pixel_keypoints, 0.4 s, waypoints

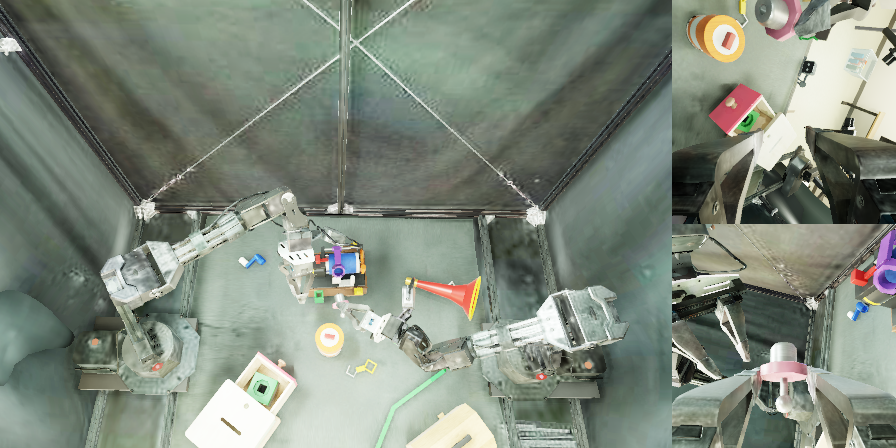R 15 185 1027, -83 -45 34, 22 30 93, 36. L -80 154 987, 11 95 30, 32 25 -91, 34. Camera 1245, 1 -45 -89

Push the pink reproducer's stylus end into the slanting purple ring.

R546632544505593580506601543 L414588454430657505428628497
